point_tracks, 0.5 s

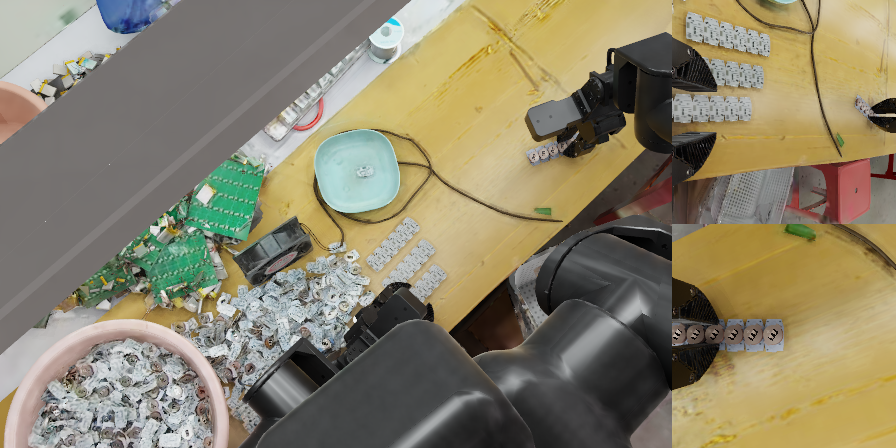R 410 -142 1225, 0 25 97, -34 -91 24, 16. L 124 125 1117, 49 -33 81, 72 68 -16, 36. Camera 1168, 0 -24 -97
0: (593.0, 116.0, 1.109)
1: (573.1, 152.7, 1.221)
2: (564.4, 134.5, 1.229)
10: (380.4, 335.8, 1.020)
11: (426.2, 313.9, 1.112)
12: (400.5, 289.6, 1.122)

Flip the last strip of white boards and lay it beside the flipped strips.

0: (593.9, 116.0, 1.109)
1: (572.8, 150.8, 1.222)
2: (565.8, 136.1, 1.228)
10: (379.6, 336.1, 1.015)
11: (427.4, 315.5, 1.106)
12: (398.3, 288.0, 1.117)
